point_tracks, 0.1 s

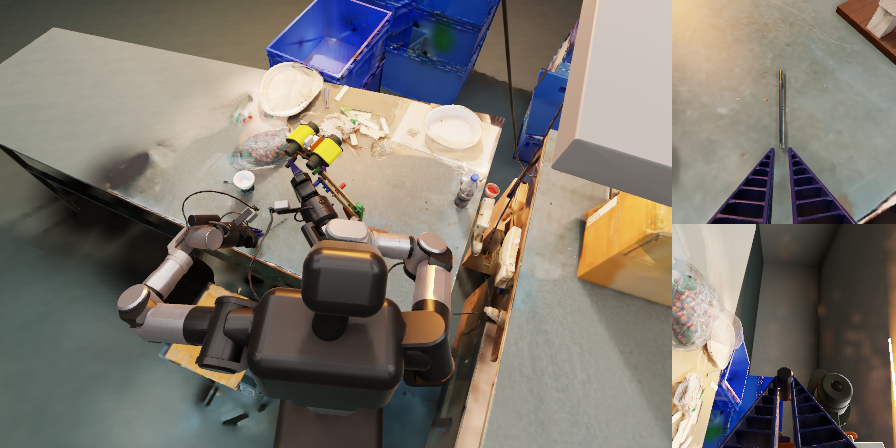R -137 -179 1086, -52 -74 42, -10 -43 -90, 13. L -276 32 1342, 52 -7 85, 67 65 -36, 15. Camera 1221, 1 -49 -87
0: (310.0, 192.5, 1.036)
1: (291.5, 167.3, 1.100)
2: (289.1, 160.9, 1.071)
10: (237.3, 235.7, 1.239)
11: (264.4, 235.8, 1.336)
12: (258.7, 229.6, 1.348)

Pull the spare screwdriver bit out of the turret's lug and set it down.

0: (310.1, 192.5, 1.036)
1: (291.0, 166.2, 1.095)
2: (289.6, 162.3, 1.077)
10: (232.7, 237.0, 1.220)
11: (261.3, 236.9, 1.314)
12: (255.7, 230.5, 1.327)
